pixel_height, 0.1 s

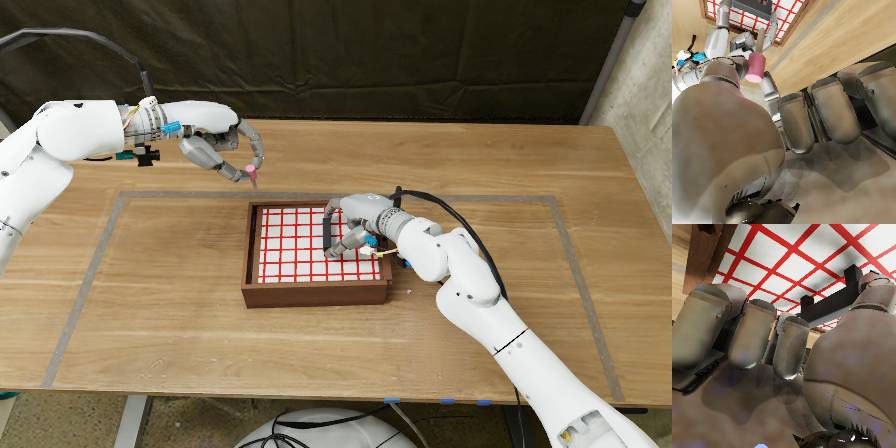R -4 792 552, -37 93 1, 1 1 -100, 66, tips -72 -126 229, -71 -209 229, -31 -147 129, -10 -149 125, 9 -156 118. L -139 603 553, 45 87 -21, 46 -2 89, 13, tips -48 153 215, -47 177 217, -20 149 122, 1 151 118, 20 157 110. Camera 889, 0 80 59, 100 0 0

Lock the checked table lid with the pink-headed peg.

R329238097500499500456t500500500i500500500m500500500l500500500 L252172286500500500487t500500500m500500500
